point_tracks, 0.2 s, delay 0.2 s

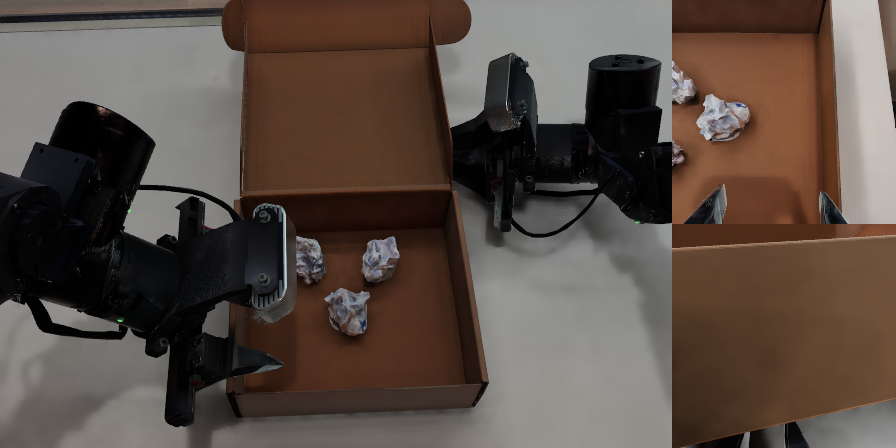R 94 -73 714, -96 -5 27, 19 -82 54, 17. L -53 83 549, 69 36 63, 5 84 -54, 44. Camera 600, 0 -53 -85
0: (555.5, 154.0, 0.682)
1: (428.0, 165.6, 0.704)
2: (432.5, 137.4, 0.724)
10: (132.1, 283.6, 0.473)
11: (267.2, 371.3, 0.532)
12: (267.1, 295.0, 0.566)

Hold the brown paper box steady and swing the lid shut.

0: (544.5, 155.8, 0.686)
1: (418.3, 165.9, 0.710)
2: (423.4, 138.5, 0.729)
10: (154.0, 310.1, 0.463)
11: (283.4, 398.7, 0.525)
12: (282.5, 319.2, 0.559)
